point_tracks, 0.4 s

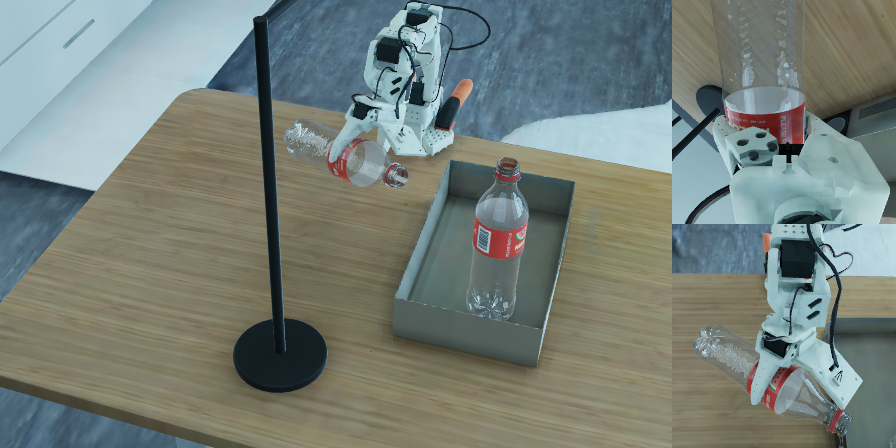R 38 -83 1371, -18 95 25, 82 1 57, 63. Camera 946, -1 -77 -64
0: (380.3, 76.5, 1.341)
1: (338.8, 161.8, 1.347)
2: (387.4, 164.4, 1.395)

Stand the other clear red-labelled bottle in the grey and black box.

0: (416.0, 62.3, 1.321)
1: (383.9, 149.8, 1.306)
2: (428.7, 155.9, 1.342)
